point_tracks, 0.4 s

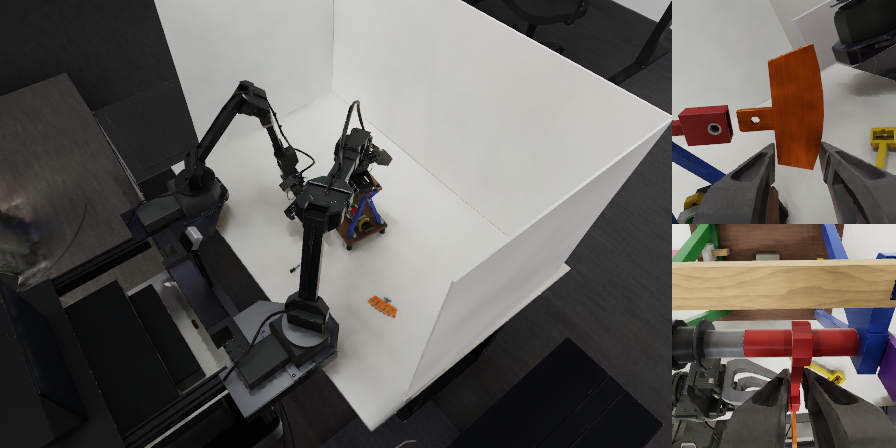R 36 -88 1323, -13 63 77, 50 71 -50, 7. L -49 -7 1368, 48 72 -50, -77 62 15, 30. Camera 1231, 0 -58 -81
0: (354.9, 163.5, 1.231)
1: (345.9, 190.5, 1.330)
2: (350.7, 196.9, 1.316)
10: (301.6, 194.1, 1.428)
11: (313.1, 226.7, 1.372)
12: (325.9, 216.3, 1.364)

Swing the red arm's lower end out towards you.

0: (354.8, 163.5, 1.231)
1: (346.4, 191.4, 1.328)
2: (350.0, 196.1, 1.318)
10: (301.6, 193.4, 1.429)
11: (317.5, 222.6, 1.371)
12: (322.6, 218.4, 1.368)
